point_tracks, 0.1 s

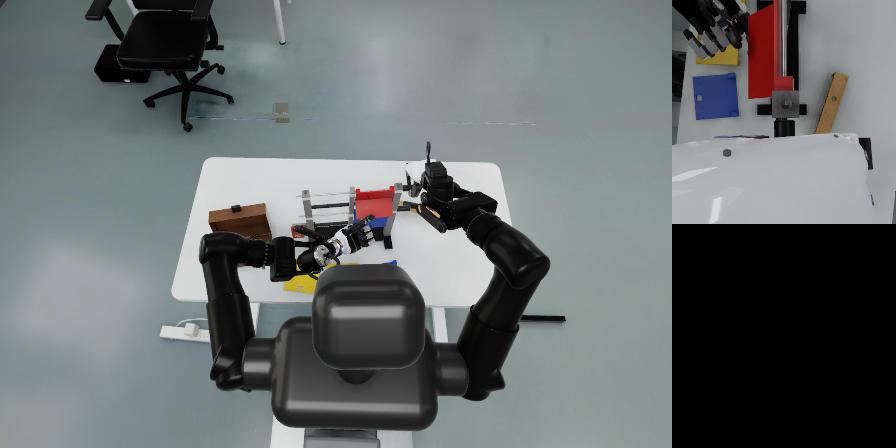R 215 -103 1063, -32 44 84, -8 -90 43, 17, tips -54 118 196, -56 173 188, -64 128 153, -84 130 144, -104 131 134. L 111 -20 1099, 63 -77 11, -3 12 99, 24, tips 38 127 192, 44 180 195, 56 130 159, 76 134 150, 96 137 141. Camera 1190, -1 -47 -88
0: (432.2, 165.1, 0.962)
1: (410.9, 194.1, 1.055)
2: (408.8, 183.2, 1.071)
3: (-0.054, 0.118, 0.196)
4: (-0.056, 0.173, 0.188)
5: (-0.064, 0.128, 0.153)
6: (-0.084, 0.130, 0.144)
7: (-0.104, 0.131, 0.134)
10: (348.0, 248.2, 1.087)
11: (371.8, 218.2, 1.121)
12: (373.7, 216.2, 1.078)
13: (0.038, 0.127, 0.192)
14: (0.044, 0.180, 0.195)
15: (0.056, 0.130, 0.159)
16: (0.076, 0.134, 0.150)
17: (0.096, 0.137, 0.141)

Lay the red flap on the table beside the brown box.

0: (432.3, 165.1, 0.962)
1: (410.5, 191.6, 1.058)
2: (409.3, 185.7, 1.067)
10: (348.6, 248.0, 1.082)
11: (373.1, 217.3, 1.104)
12: (374.0, 216.4, 1.084)
13: (0.038, 0.135, 0.189)
14: (0.046, 0.172, 0.196)
